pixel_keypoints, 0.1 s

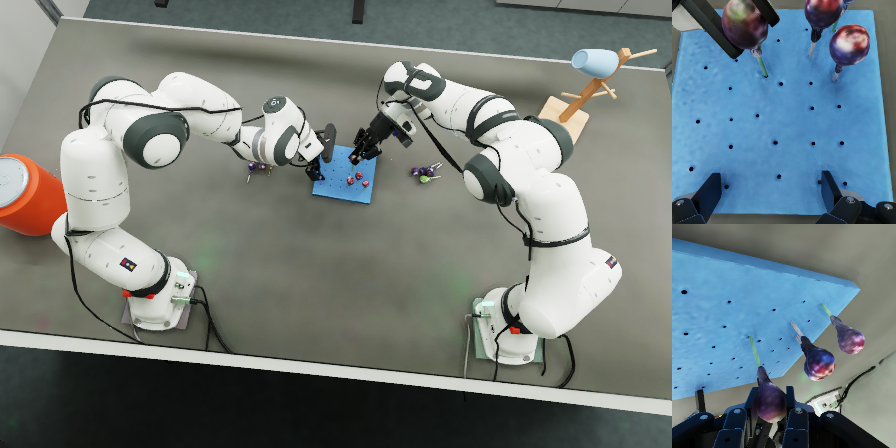R 59 -213 1269, -63 68 37, 33 67 -67, 26. L -41 -192 1332, 35 36 86, -14 93 -34, 85. Camera 1206, 2 -34 -94

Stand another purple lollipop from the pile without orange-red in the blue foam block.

R542362500516403495519407509 L474388500486434502490398499
